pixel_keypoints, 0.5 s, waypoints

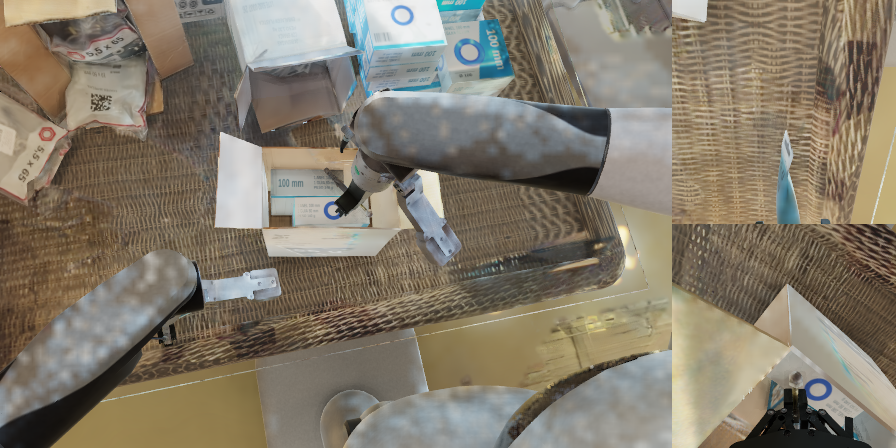R 32 -37 730, -11 22 97, -74 64 -23, 4. L -275 148 751, -31 29 91, 24 95 -22, 54. Camera 855, 12 -24 -96

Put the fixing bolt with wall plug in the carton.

R532440536523469529514480531 L328623500333670501326606499
